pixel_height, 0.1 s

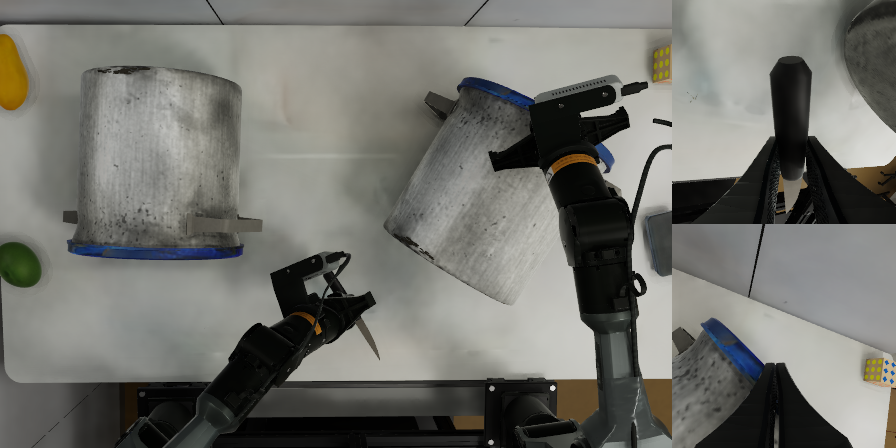R 282 834 88, 0 76 64, 91 -27 32, 0. L 30 960 -200, 45 89 8, 78 -44 45, 17. Camera 1097, 2 100 -8, 100 -2 0

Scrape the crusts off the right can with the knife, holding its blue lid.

R543109255497501500500 L359284209529517487483
